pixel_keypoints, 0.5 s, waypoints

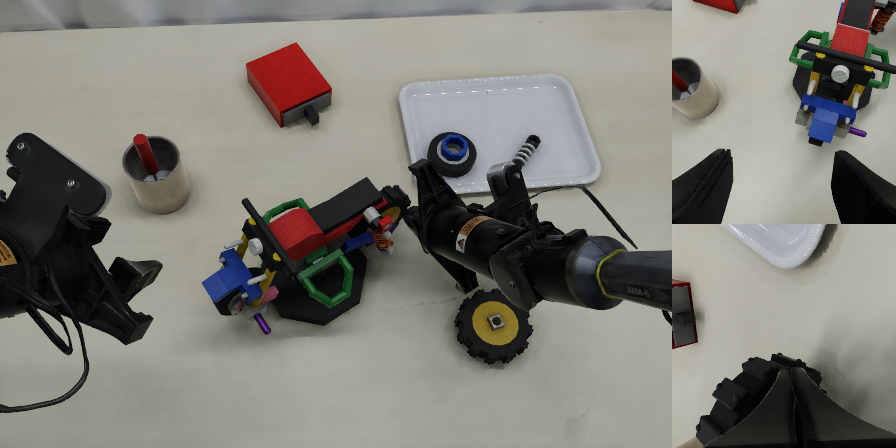R 96 -10 772, -38 -21 90, 38 85 37, 0. L -183 23 539, 32 -8 95, 78 59 -21, 57. Camera 737, 4 -47 -88

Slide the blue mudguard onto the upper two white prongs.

R637523499578477499583498499 L256587688371634634335549647
